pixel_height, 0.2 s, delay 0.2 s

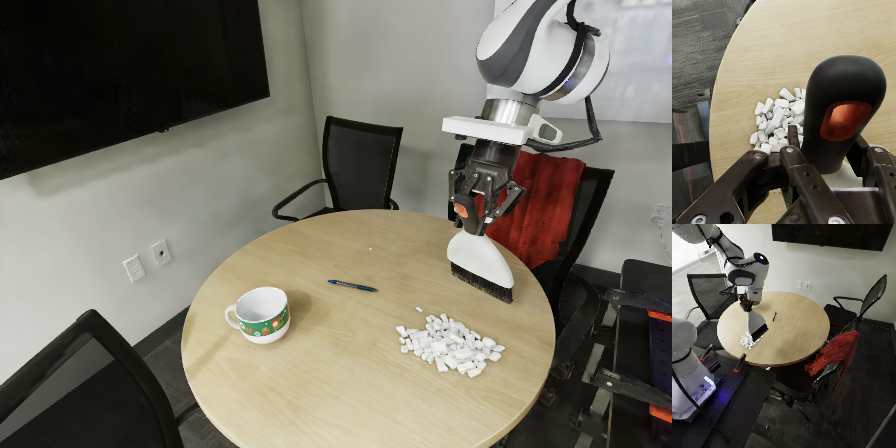R 211 356 586, -34 89 -29, -66 -1 75, 39. Camera 640, -5 49 87, 100 10 0

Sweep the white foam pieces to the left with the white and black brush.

R471227284498500500461
